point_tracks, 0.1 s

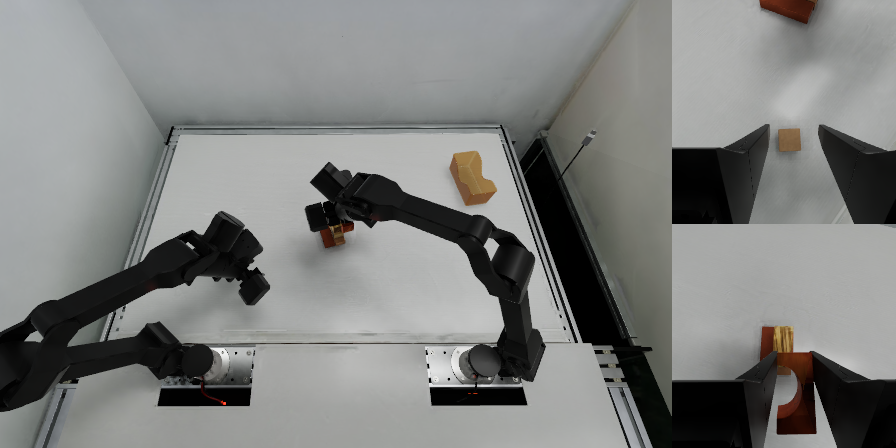R 13 -33 835, -17 0 99, 95 -27 16, 25. L -197 109 811, 36 19 91, 63 67 -39, 45. Camera 828, 0 -51 -86
0: (351.3, 208.5, 0.716)
1: (332.5, 213.2, 0.831)
2: (349.6, 208.5, 0.838)
10: (222.2, 264.5, 0.702)
11: (262.5, 278.3, 0.799)
12: (248.3, 259.1, 0.824)

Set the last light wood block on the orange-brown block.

0: (347.2, 209.1, 0.716)
1: (334.4, 211.6, 0.834)
2: (342.0, 209.7, 0.837)
10: (211.7, 277.6, 0.707)
11: (253.0, 288.4, 0.805)
12: (238.1, 269.9, 0.829)
